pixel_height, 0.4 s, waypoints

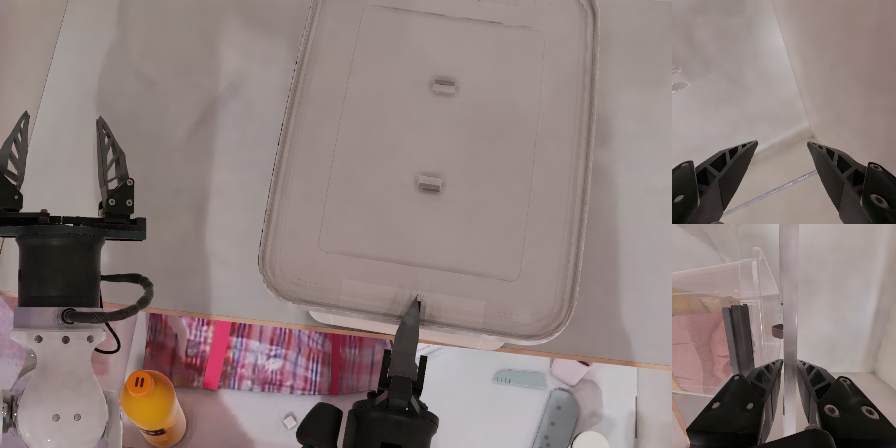R 75 945 337, 17 0 98, 1 -100 -1, 14. L -240 836 478, -1 -34 94, -92 -36 -14, 59. Camera 1210, 0 91 42, 100 0 0

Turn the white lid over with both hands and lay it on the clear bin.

R415320263500500500486 L064127374500500500499
